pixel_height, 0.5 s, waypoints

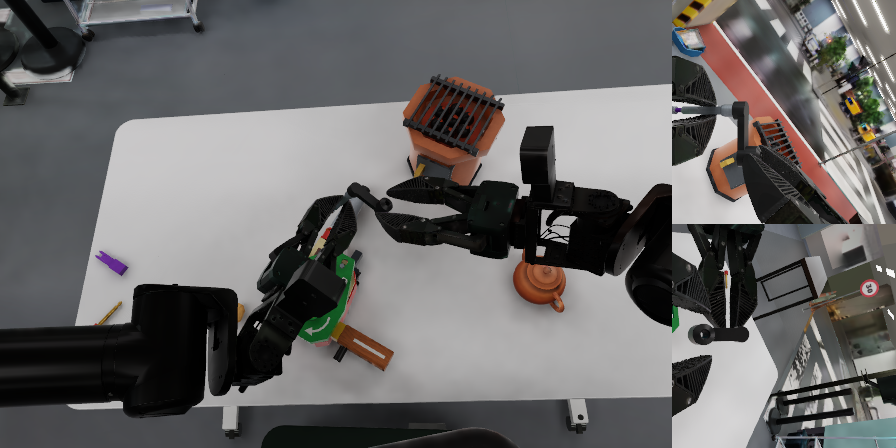R 15 605 307, -91 27 31, 39 27 88, 40. L -49 620 318, 38 27 89, 75 47 -46, 8. Camera 854, -8 90 42, 100 9 0

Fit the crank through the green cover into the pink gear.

R387206247499500500460 L341205234500500500492
